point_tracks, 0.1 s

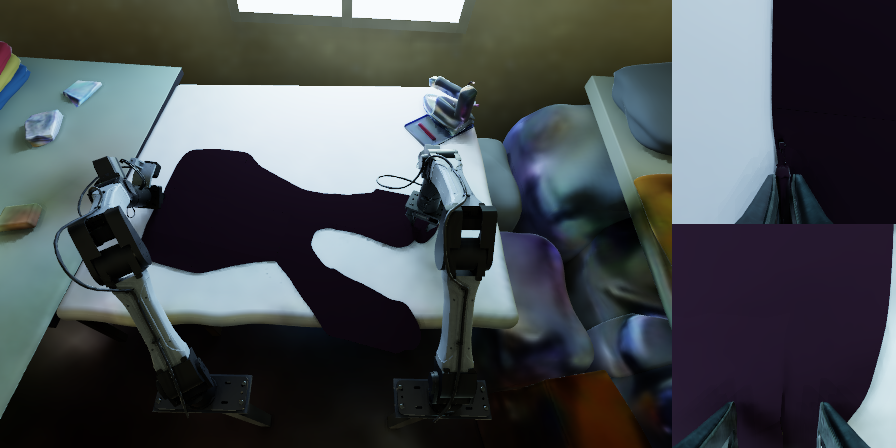R 241 1 1046, -1 60 80, 89 37 -26, 41. L -532 -85 1113, 9 -9 99, 99 11 -9, 9. Camera 917, 0 -53 -85
0: (430.0, 196.5, 0.950)
1: (410.8, 220.4, 1.054)
2: (431.2, 228.3, 1.038)
10: (134.3, 196.5, 0.994)
11: (164.1, 196.4, 1.112)
12: (155.1, 195.4, 1.114)

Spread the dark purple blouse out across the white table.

0: (431.8, 194.9, 0.942)
1: (412.5, 217.5, 1.049)
2: (432.6, 225.5, 1.034)
10: (134.3, 196.5, 0.994)
11: (162.8, 196.2, 1.112)
12: (156.5, 195.6, 1.114)
